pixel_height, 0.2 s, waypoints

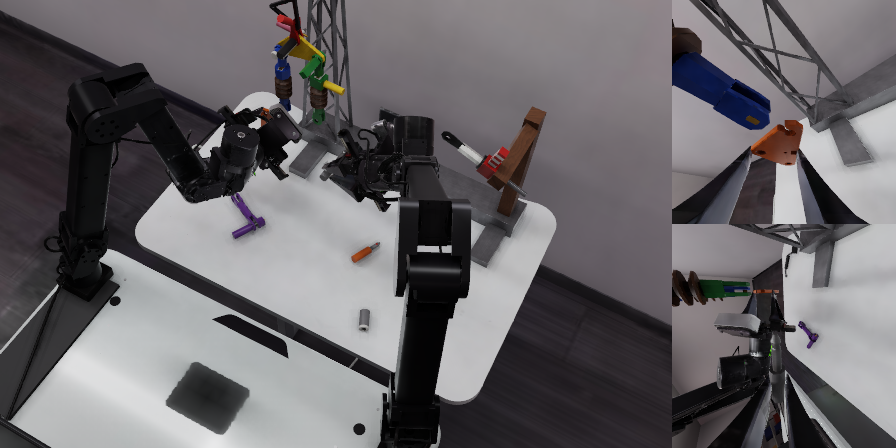R -6 1027 827, -73 51 45, 43 86 -27, 14. L -124 1083 992, 29 24 93, 61 70 -37, 49. Camera 1233, 0 82 57, 100 0 0

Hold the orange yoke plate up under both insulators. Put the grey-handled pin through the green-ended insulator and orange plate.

R330172206500500500486 L268122150500500500459
